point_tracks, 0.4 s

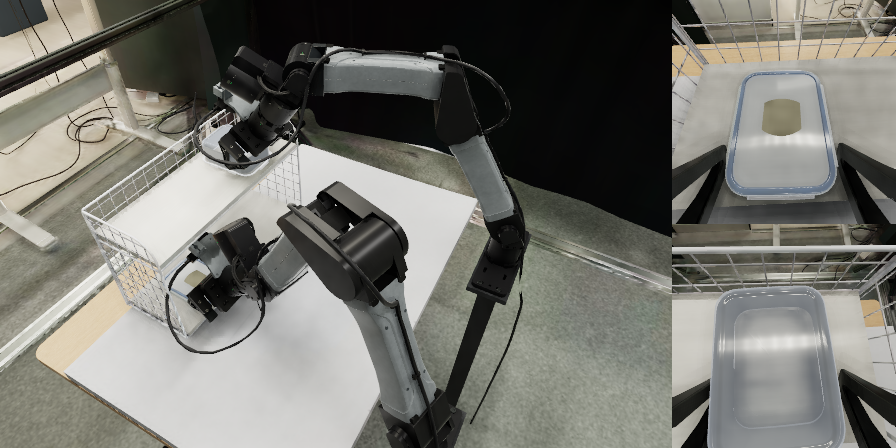R -175 -145 935, -50 34 80, 52 -61 59, 97. L -246 120 942, -66 19 73, 51 -60 62, 97. Camera 774, 0 -72 -70
0: (269.9, 117.6, 0.839)
1: (226.1, 166.0, 0.901)
2: (264.4, 134.4, 0.970)
10: (242.0, 279.0, 0.855)
11: (229.8, 265.8, 0.979)
12: (189.3, 306.2, 0.906)

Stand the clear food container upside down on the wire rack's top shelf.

0: (273.8, 107.6, 0.818)
1: (224.4, 155.6, 0.873)
2: (263.7, 125.0, 0.946)
10: (252.2, 283.8, 0.844)
11: (234.8, 264.4, 0.963)
12: (193.5, 305.6, 0.890)
